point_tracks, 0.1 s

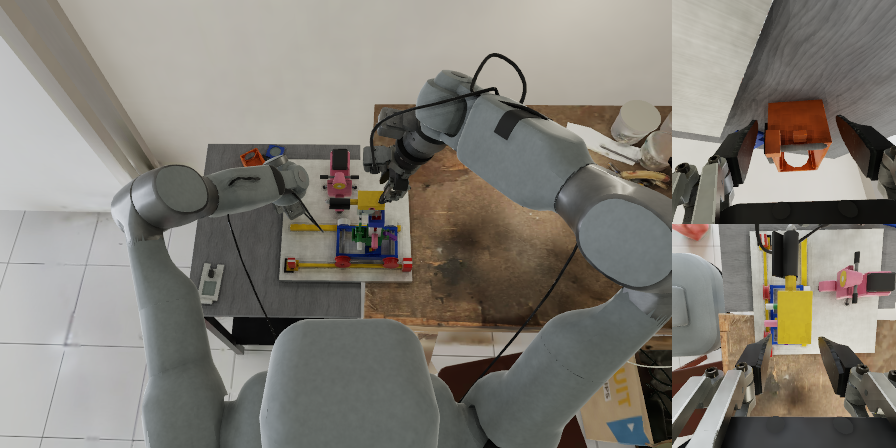R 95 -67 1023, -22 36 91, 4 -92 38, 45. L -193 -118 1369, -29 -13 95, -87 46 -20, 67. Camera 1229, -1 -40 -91
0: (402.7, 163.5, 0.914)
1: (382.6, 205.7, 1.010)
2: (382.8, 177.1, 1.035)
10: (272.6, 183.0, 1.255)
11: (250.8, 187.8, 1.360)
12: (279.4, 173.6, 1.377)

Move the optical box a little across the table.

0: (402.6, 163.4, 0.914)
1: (382.5, 205.8, 1.010)
2: (382.8, 177.0, 1.035)
10: (272.3, 182.6, 1.256)
11: (250.3, 187.3, 1.361)
12: (279.3, 173.0, 1.378)
